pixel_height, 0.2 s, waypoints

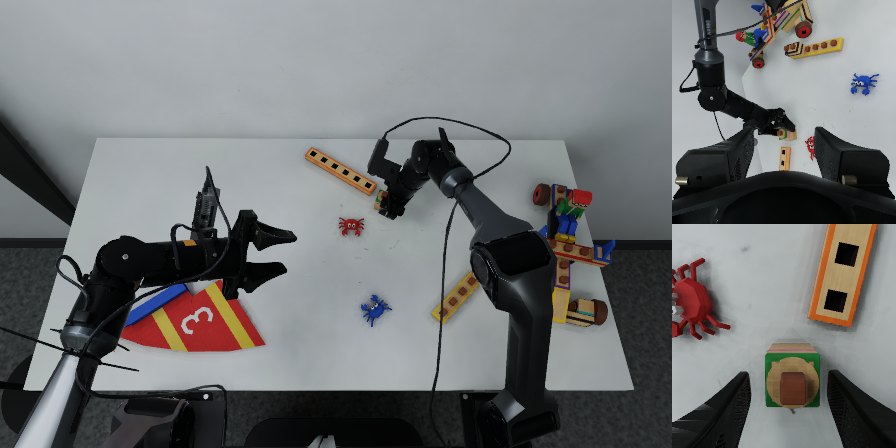R 129 848 457, -25 96 9, 35 0 94, 53. L -77 602 234, 81 52 29, -29 77 -58, 53. Camera 884, 1 91 42, 100 -1 0

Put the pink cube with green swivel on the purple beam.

R387202028500501500499 L282252282500500500499
